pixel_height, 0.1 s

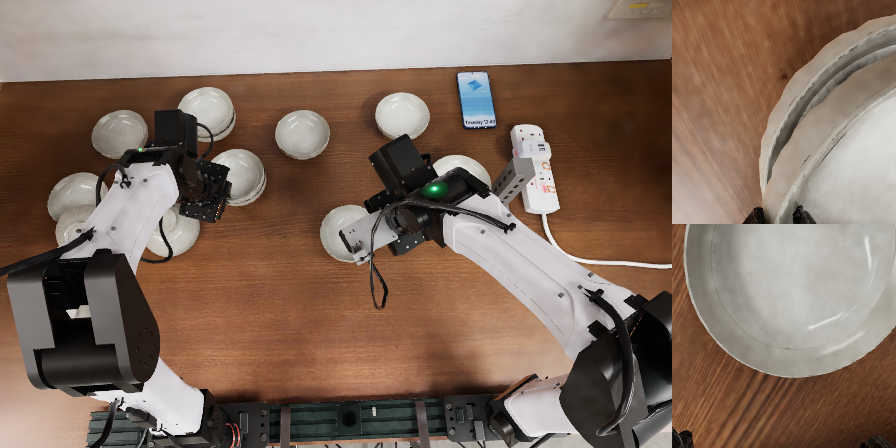R 78 675 258, -19 95 24, -49 -31 82, 52. L -226 717 328, 11 96 26, 26 -28 92, 10. Camera 793, -1 93 36, 100 1 0

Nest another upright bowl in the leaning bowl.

R396182140503527499501 L222178136507502500490
